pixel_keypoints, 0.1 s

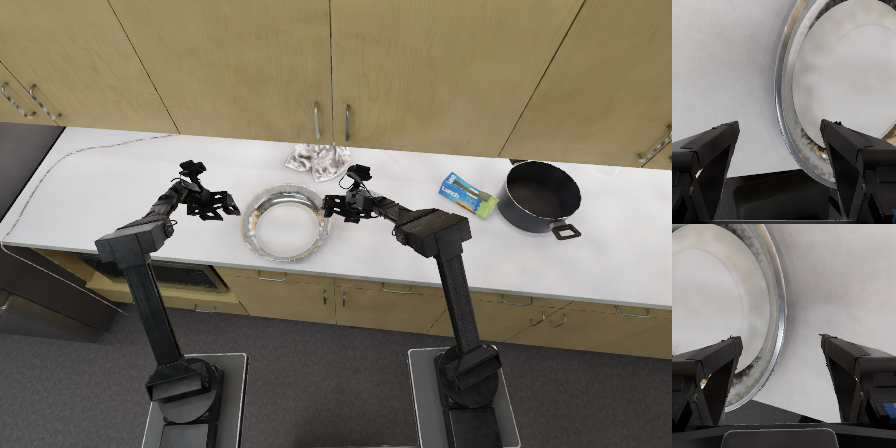R 1 -23 1129, -34 21 92, 93 19 31, 64. L -343 -28 1132, 38 25 89, 92 -20 -34, 64. Camera 1078, -1 -51 -86

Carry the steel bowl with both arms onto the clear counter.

R514473495486483494513491497 L366470497406482497381491499
